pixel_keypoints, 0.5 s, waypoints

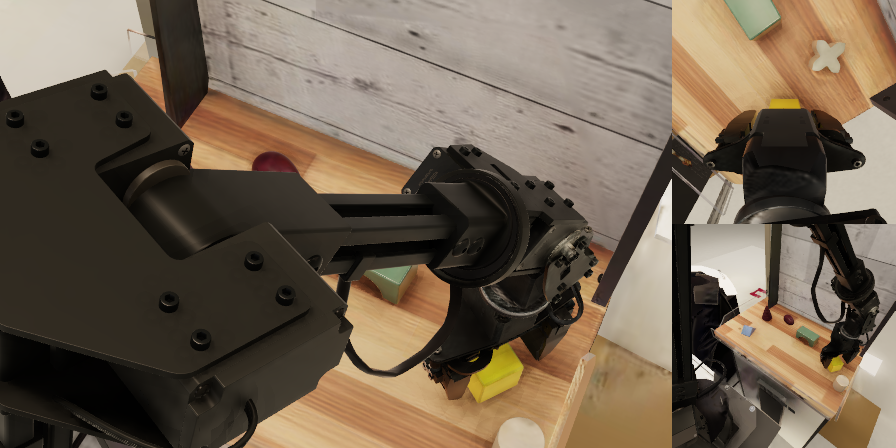R 98 83 615, 0 52 85, 89 -39 23, 51. Camera 601, 0 -52 -85

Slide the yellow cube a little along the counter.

R684574519633725523675694508
